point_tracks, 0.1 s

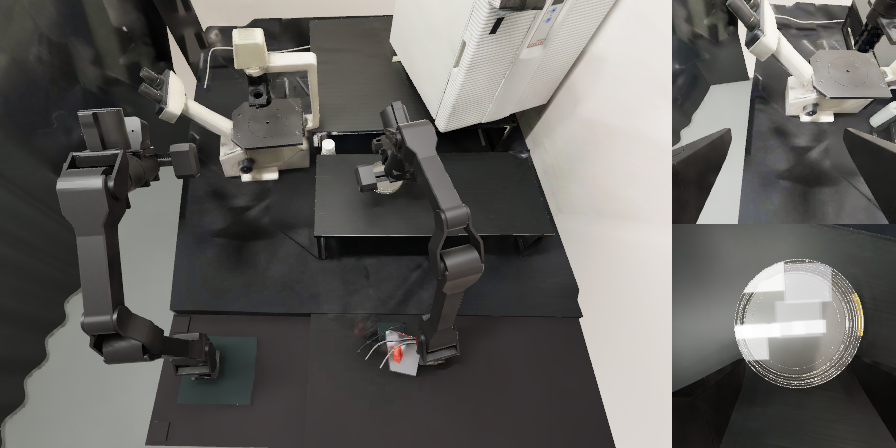R 137 -104 922, -5 25 97, 97 -21 11, 80. L -354 -134 726, -7 -35 93, 100 -9 4, 86. Camera 954, 0 -45 -89
0: (399.9, 163.9, 0.806)
1: (370.8, 187.2, 0.917)
2: (408.0, 179.5, 0.928)
10: (133.6, 170.5, 0.614)
11: (187.2, 155.7, 0.728)
12: (133.9, 159.8, 0.724)

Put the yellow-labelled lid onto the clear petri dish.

0: (400.8, 162.4, 0.810)
1: (372.5, 185.5, 0.921)
2: (408.0, 178.4, 0.930)
10: (133.5, 170.5, 0.614)
11: (187.2, 155.7, 0.728)
12: (133.9, 159.7, 0.724)
